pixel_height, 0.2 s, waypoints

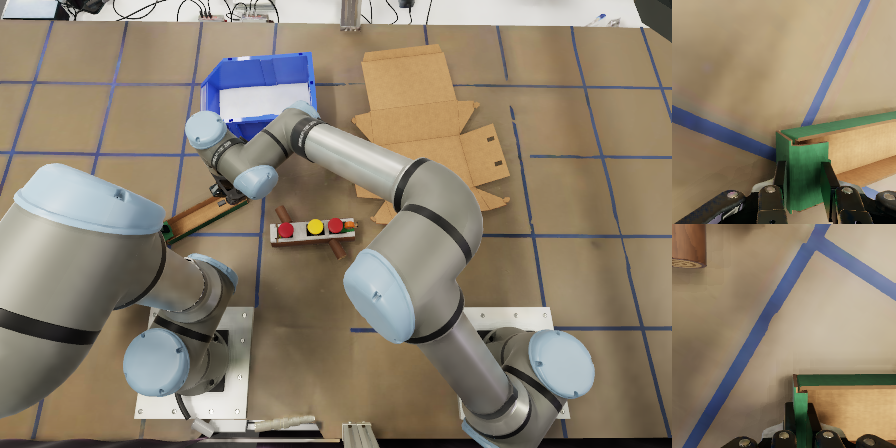R -243 933 393, 0 100 0, -86 0 -52, 9. L -437 923 278, 45 85 27, 73 -53 43, 27. Camera 959, 1 95 31, 100 -1 0

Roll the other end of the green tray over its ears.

R242193024500500499491 L163232034487500523501
